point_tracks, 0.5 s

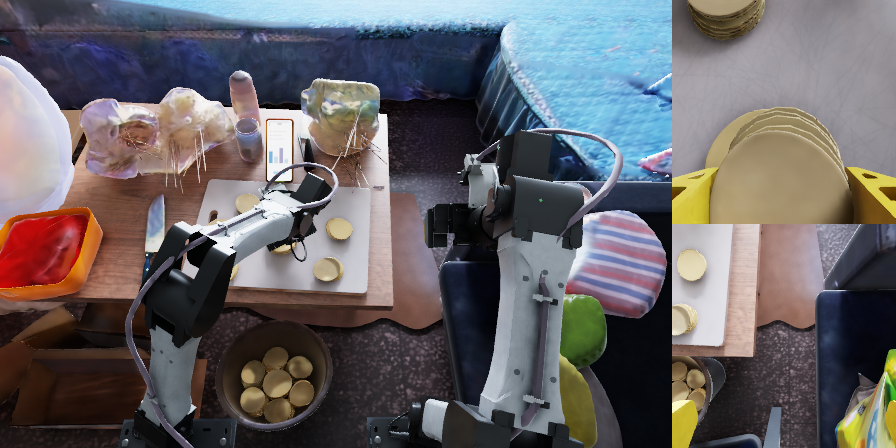R 215 12 666, -1 12 99, 100 0 1, 94. L -121 14 962, -26 8 96, 87 -42 26, 60. Camera 880, 3 -56 -83
0: (497.0, 222.7, 0.547)
1: (432.6, 231.5, 0.665)
2: (501.9, 231.6, 0.667)
10: (292.5, 226.4, 0.846)
11: (299.8, 222.9, 0.972)
12: (269.3, 237.2, 0.951)

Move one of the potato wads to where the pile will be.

0: (497.0, 222.7, 0.547)
1: (432.6, 231.5, 0.665)
2: (501.9, 231.5, 0.667)
10: (291.0, 231.1, 0.864)
11: (295.1, 230.5, 0.989)
12: (269.0, 242.2, 0.968)
